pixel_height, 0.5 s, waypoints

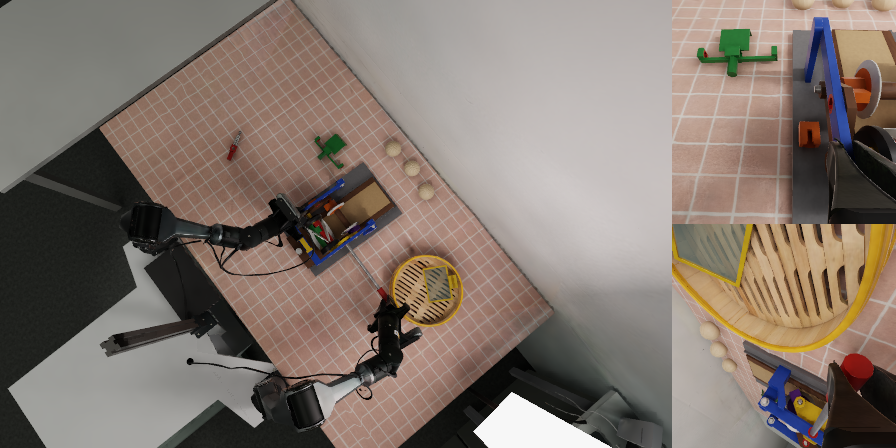R 157 1309 -44, 7 75 66, -70 51 -50, 18. L -102 1301 229, 62 64 46, 60 0 -80, 8. Camera 1400, 0 99 14, 100 0 0

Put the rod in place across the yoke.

R388302092500499499482 L302211099499500500517
